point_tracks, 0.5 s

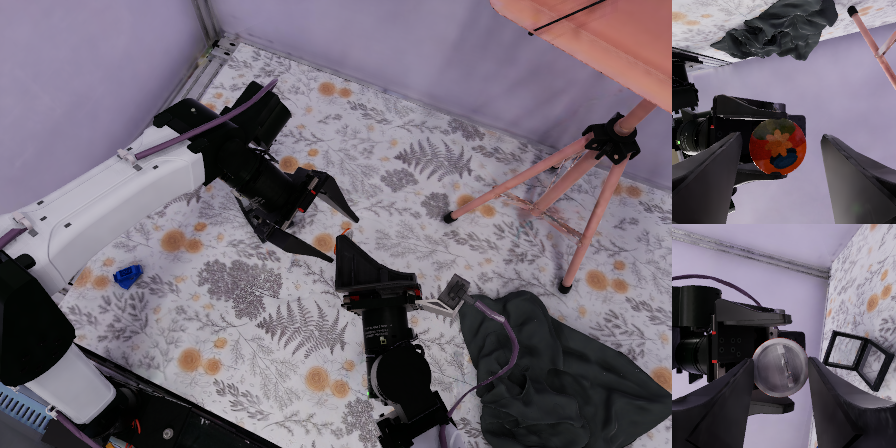R 22 32 592, -6 -94 34, 26 31 91, 42. L -1 17 606, 67 53 52, 55 -83 13, 59. Camera 760, 0 -38 -92
0: (358.7, 336.7, 0.551)
1: (347.0, 240.8, 0.564)
2: (357.1, 252.8, 0.620)
10: (271.6, 187.3, 0.543)
11: (350.7, 212.7, 0.611)
12: (319.8, 259.4, 0.601)

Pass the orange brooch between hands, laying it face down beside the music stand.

0: (375.2, 343.8, 0.546)
1: (361.2, 249.3, 0.575)
2: (372.6, 260.8, 0.619)
10: (250.3, 175.0, 0.555)
11: (329.1, 201.1, 0.626)
12: (296.9, 246.4, 0.618)
